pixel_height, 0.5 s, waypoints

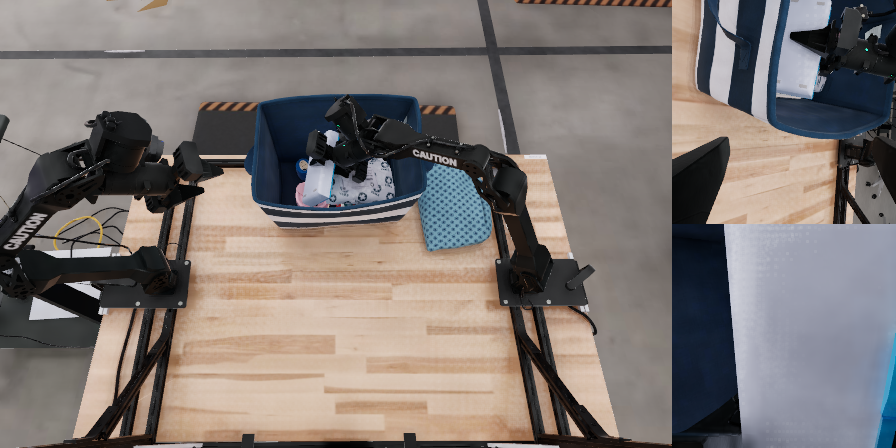R -48 869 567, -68 72 14, 73 69 -5, 36. L -254 675 408, 66 66 37, 68 -73 8, 74. Camera 1024, -1 91 42, 100 1 0

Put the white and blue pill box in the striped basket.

R320168150500500500490 L207181349500500500501
